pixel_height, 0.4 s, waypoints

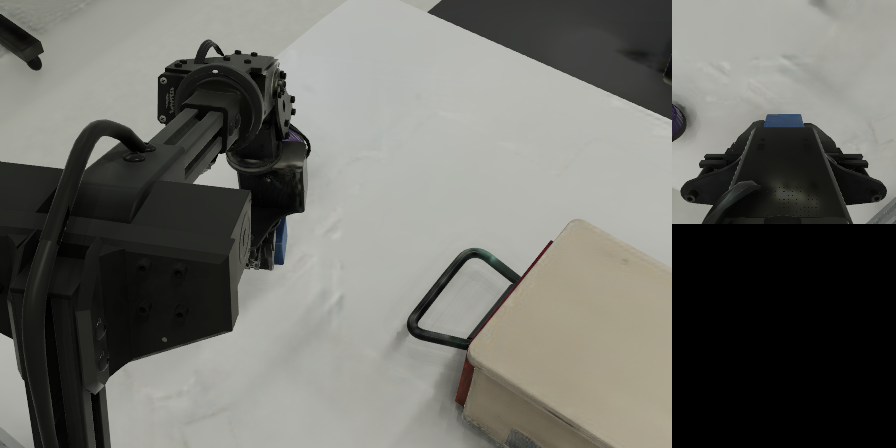R -57 543 410, 0 100 -2, -8 -2 -100, 30. Camera 619, 0 79 61, 100 0 0

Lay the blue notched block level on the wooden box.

R459271135501500501493
